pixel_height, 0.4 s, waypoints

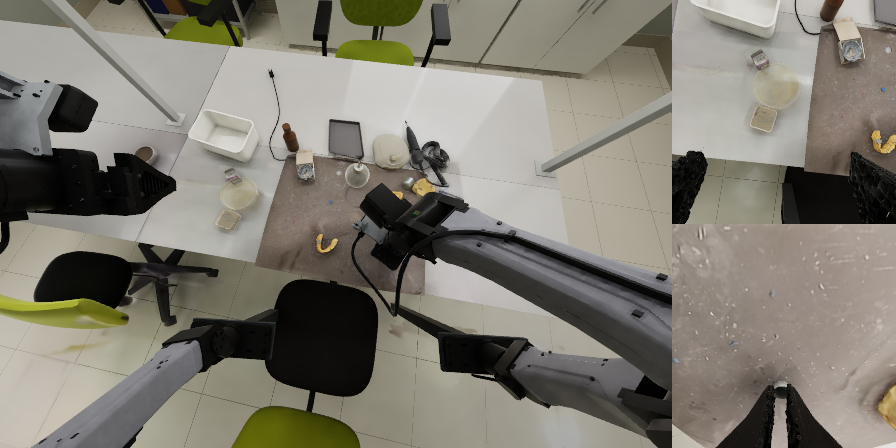R 127 506 71, 2 100 -3, 61 1 79, 10. L -294 242 133, 6 88 46, 100 -3 -8, 94. Camera 528, -2 96 28, 100 2 0

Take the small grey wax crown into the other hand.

R386243064512491529497 L189186266524535479490
